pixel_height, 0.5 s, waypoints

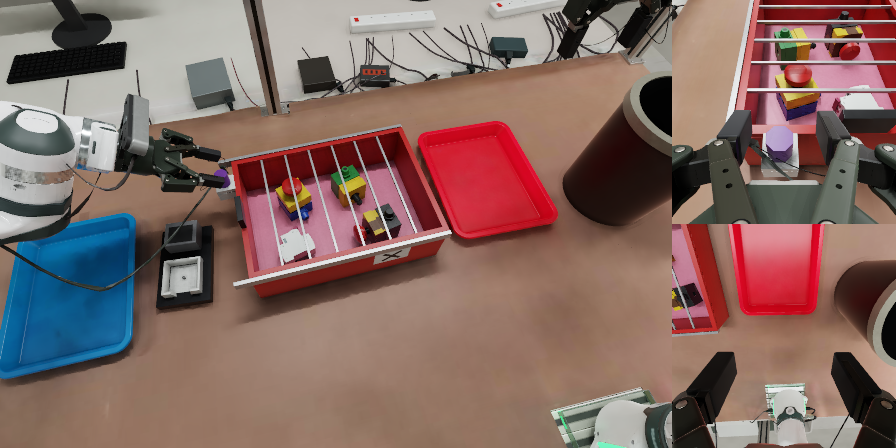R 391 359 499, 5 100 -6, 98 -4 20, 83. L -251 606 466, 79 57 20, 25 0 -97, 56. Camera 790, -1 88 48, 100 1 0

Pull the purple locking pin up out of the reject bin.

L222179142500500500499
